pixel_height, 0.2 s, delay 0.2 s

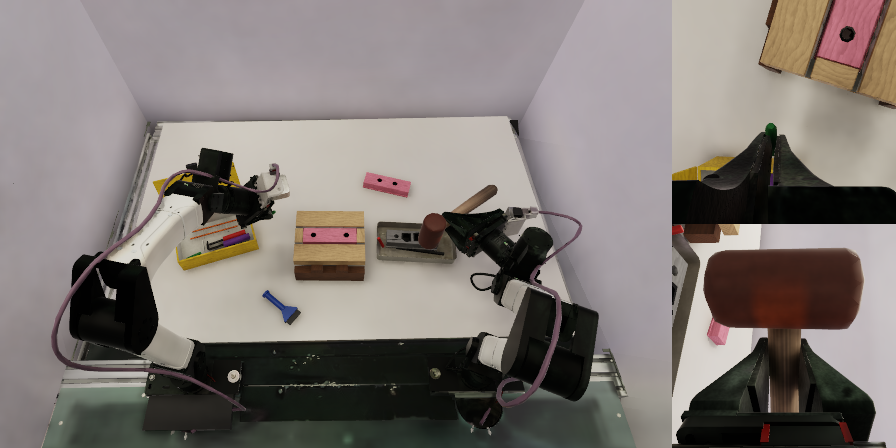R 252 776 482, -55 10 83, -5 -100 9, 25. L -160 798 517, 67 66 34, 29 19 -94, 7. Camera 944, 0 85 52, 100 0 0

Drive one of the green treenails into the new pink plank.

R449220167500500500475 L332211173494527456493
